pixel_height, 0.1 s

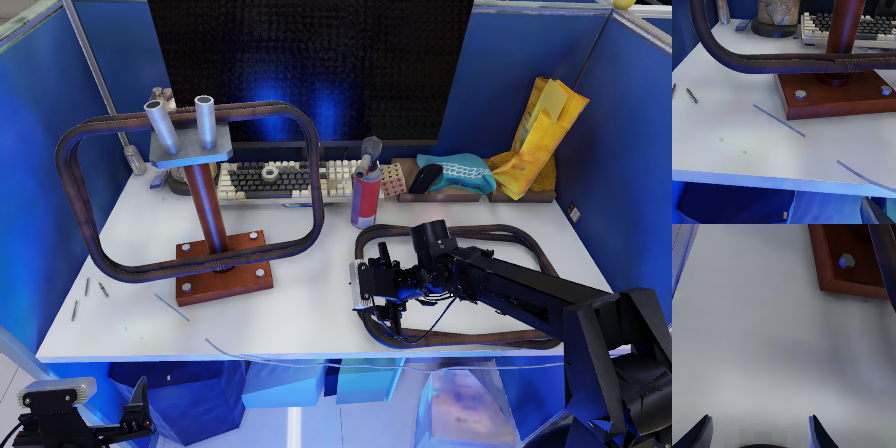R 61 625 419, -75 63 18, -13 -40 91, 44. L -308 581 226, -6 25 97, 100 -5 7, 88. Camera 719, 3 72 70, 100 -4 0

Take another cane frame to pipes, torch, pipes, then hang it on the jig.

R370303090492499499501 L109386138
